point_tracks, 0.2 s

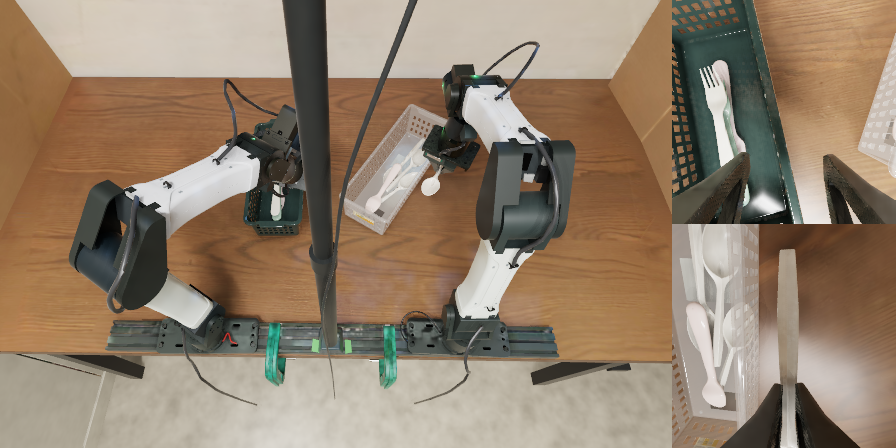R 232 -124 883, -2 38 92, 86 47 -18, 9. L -78 -110 860, 15 -5 99, 97 20 -14, 47. Camera 838, -1 -48 -88
0: (456.3, 136.7, 0.772)
1: (434.3, 165.5, 0.885)
2: (446.3, 171.3, 0.880)
10: (284.6, 168.4, 0.741)
11: (315.1, 176.2, 0.855)
12: (285.4, 170.6, 0.864)

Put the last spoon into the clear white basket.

0: (448.3, 122.9, 0.748)
1: (429.0, 150.8, 0.864)
2: (437.3, 155.0, 0.861)
10: (263.0, 171.6, 0.731)
11: (295.8, 175.1, 0.845)
12: (265.0, 171.1, 0.853)
